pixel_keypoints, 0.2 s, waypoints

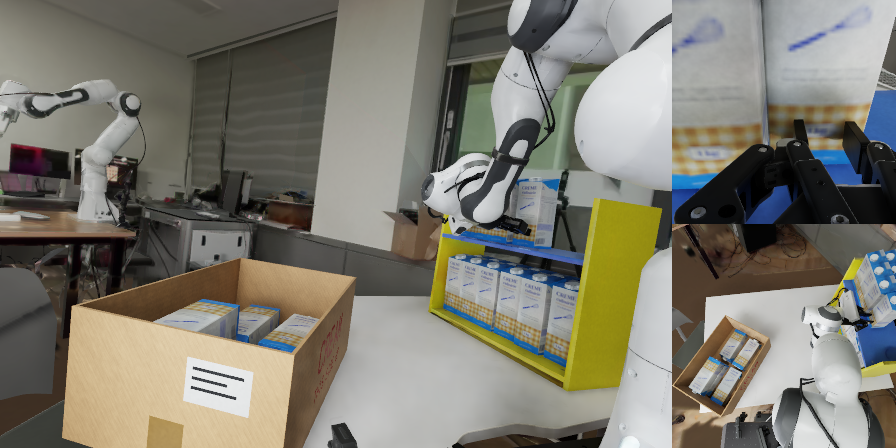R 530 18 1017, 88 32 36, 34 13 -93, 33. Camera 359, 12 -99 -7

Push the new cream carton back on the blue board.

R655494509676511513694515505
